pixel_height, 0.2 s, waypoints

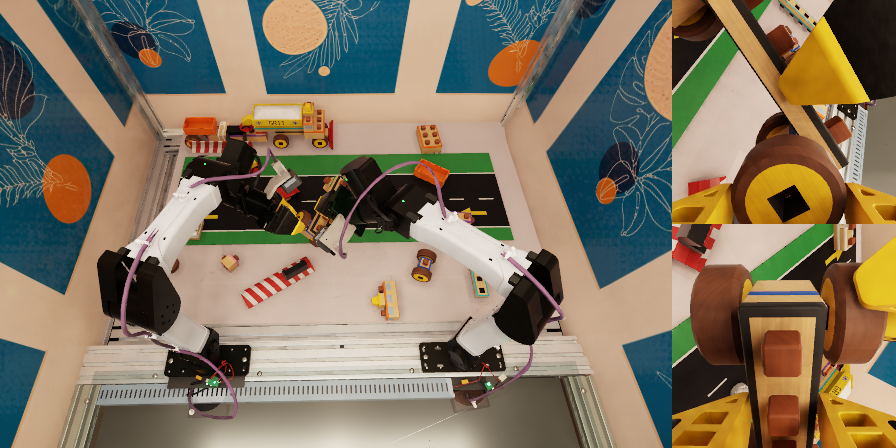R -23 716 438, -63 71 33, -66 -71 25, 31. L -90 716 422, 81 58 -9, 31 -56 -77, 51. Camera 943, 0 87 50, 100 0 0

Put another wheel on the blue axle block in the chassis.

R320206255507499511469 L298226214493500501460
